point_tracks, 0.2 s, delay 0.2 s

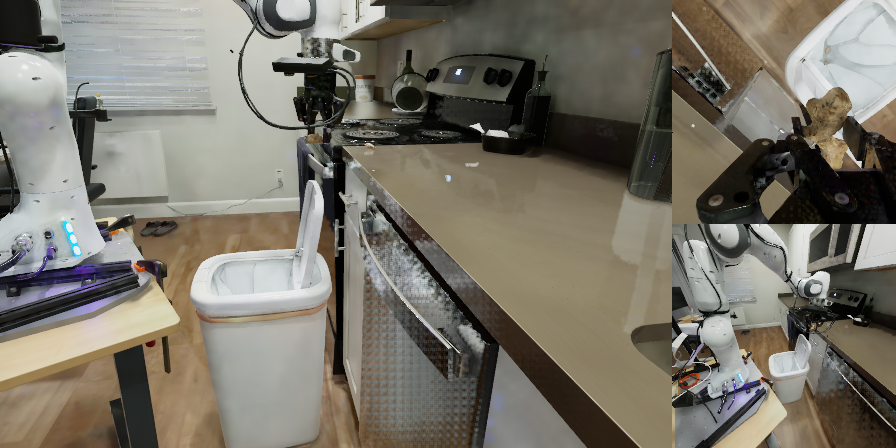R -41 -208 1011, -4 94 34, -84 -21 51, 42. Camera 218, 0 -94 -34
0: (320.0, 85.2, 0.970)
1: (329.5, 139.0, 0.995)
2: (308.6, 136.3, 1.026)

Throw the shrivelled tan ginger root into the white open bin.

0: (285.2, 92.6, 1.001)
1: (290.7, 143.5, 1.038)
2: (283.7, 142.7, 1.049)
